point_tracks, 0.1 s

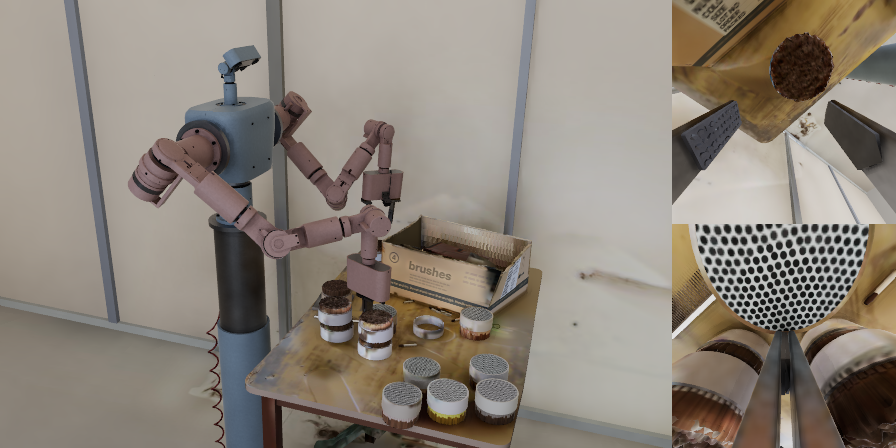R 91 279 1846, -1 94 35, 67 26 -69, 0. L 157 -13 2296, -6 94 34, -91 9 -40, 82. Camera 953, 0 -94 -34
0: (368.2, 282.2, 1.804)
1: (364.8, 318.2, 1.853)
2: (369.7, 320.6, 1.839)
10: (382.0, 188.9, 2.255)
11: (366.7, 221.7, 2.276)
12: (391.6, 219.3, 2.316)

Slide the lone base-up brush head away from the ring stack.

10: (382.1, 188.9, 2.255)
11: (367.0, 221.6, 2.276)
12: (391.4, 219.3, 2.316)
